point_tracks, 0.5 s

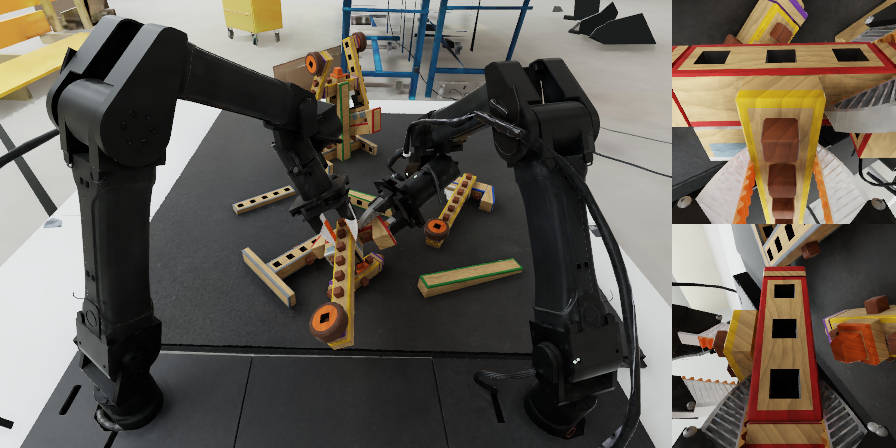R 63 8 667, -78 62 -8, 48 68 56, 31. L 11 18 638, 47 81 34, 86 -35 -36, 31. Camera 557, 1 -77 -64
0: (420.1, 188.6, 0.677)
1: (364.3, 219.0, 0.653)
2: (376.2, 237.7, 0.681)
10: (308.2, 175.6, 0.597)
11: (355.1, 229.1, 0.628)
12: (329.8, 239.0, 0.647)

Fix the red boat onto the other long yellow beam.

0: (422.8, 195.8, 0.684)
1: (373.1, 234.9, 0.666)
2: (383.9, 247.3, 0.687)
10: (304.1, 165.5, 0.585)
11: (351.3, 220.5, 0.616)
12: (331.5, 229.4, 0.631)
